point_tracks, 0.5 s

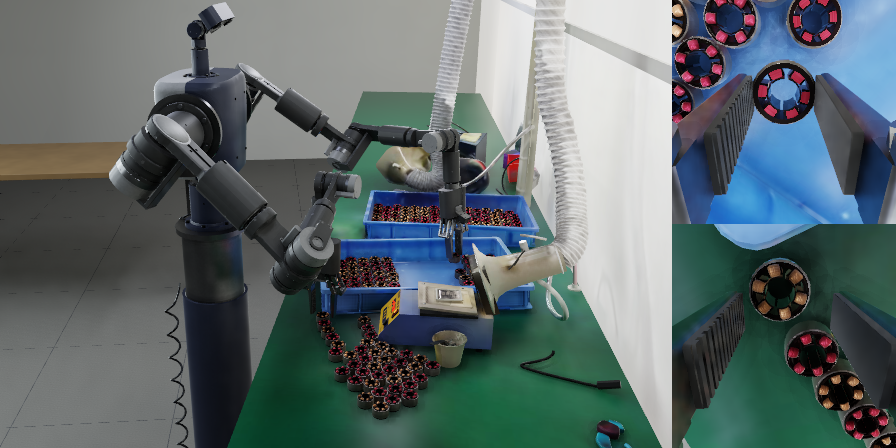R -32 218 1828, 1 94 34, 94 12 -33, 47. L 345 81 2118, 8 96 26, -73 23 -64, 33. Camera 869, 0 -94 -34
0: (322.6, 266.8, 1.787)
1: (310.8, 308.4, 1.840)
2: (335.7, 312.6, 1.817)
10: (452.8, 212.2, 2.087)
11: (448.5, 254.3, 2.101)
12: (459.9, 249.6, 2.135)

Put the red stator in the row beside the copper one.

0: (323.0, 267.3, 1.793)
1: (310.6, 308.6, 1.846)
2: (335.9, 313.1, 1.823)
10: (453.3, 216.1, 2.088)
11: (449.7, 257.8, 2.105)
12: (459.5, 253.8, 2.134)
